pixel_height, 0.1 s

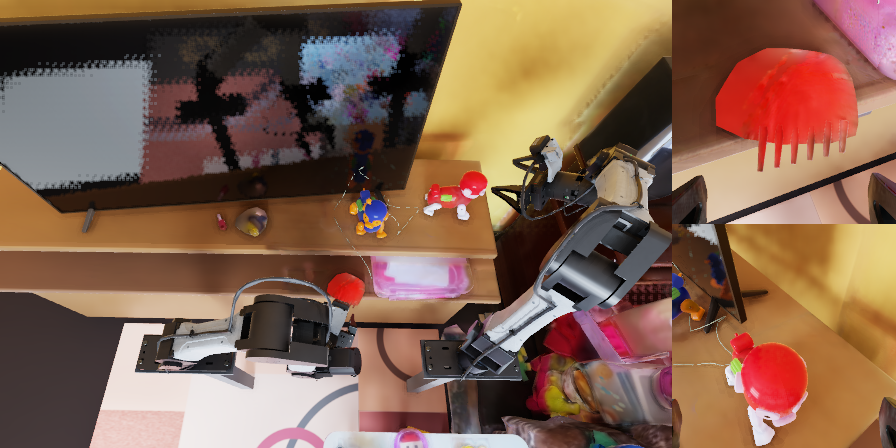R 389 673 481, -68 47 55, 64 2 77, 98. L 12 982 256, 27 53 80, 94 2 -33, 82. Camera 1015, 1 88 47, 100 -1 0

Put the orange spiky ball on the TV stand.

R509176341500500500501 L339310025500500500499
